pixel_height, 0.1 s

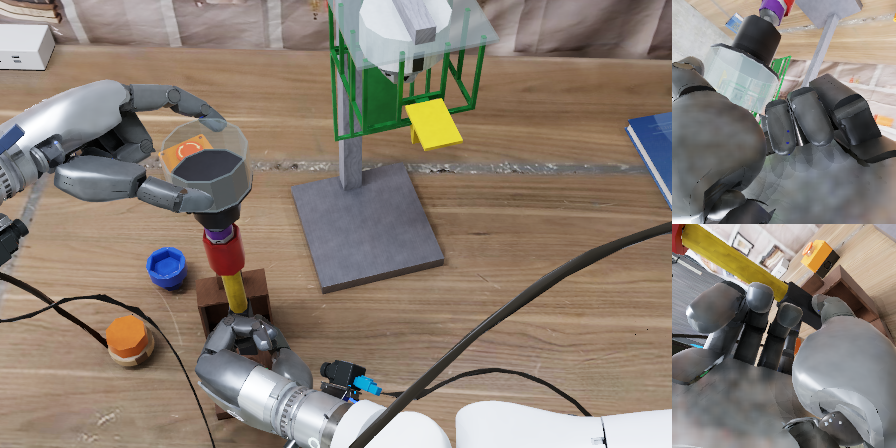R -116 763 444, -10 17 98, 99 8 8, 17, tips -44 -147 236, -46 -177 238, -11 -127 172, 11 -127 167, 23 -134 139. L -125 503 440, 71 71 -2, 3 0 100, 69, tips -82 127 220, -84 213 220, -32 148 127, -13 150 125, 2 166 111. Camera 892, -2 80 61, 100 2 0

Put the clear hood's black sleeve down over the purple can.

R245324128500500500483t500500500i500501500m500500500r500500500 L200181376500501499482t500499500i500500500m500500500r500500500
